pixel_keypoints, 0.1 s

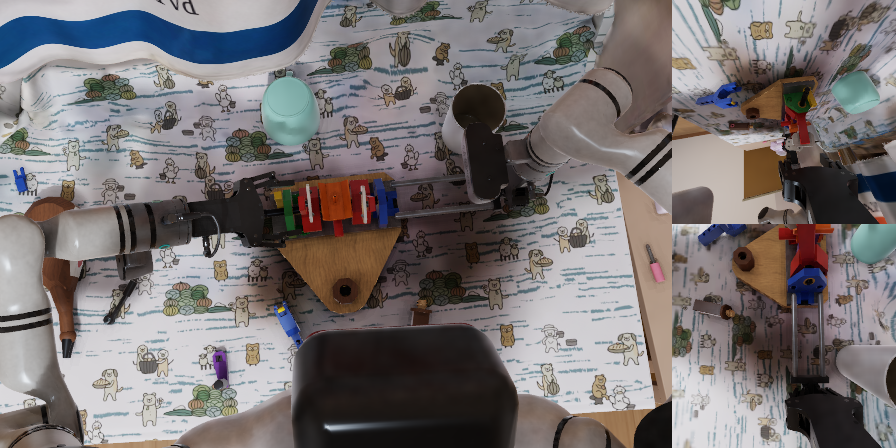R 260 -57 943, 0 20 98, -12 -97 19, 16. L -67 -20 806, 86 -13 50, -15 -99 1, 60. Camera 964, 0 -20 -98

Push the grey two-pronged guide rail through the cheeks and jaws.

R691411500668455502666436498 L391488508471425506480519510
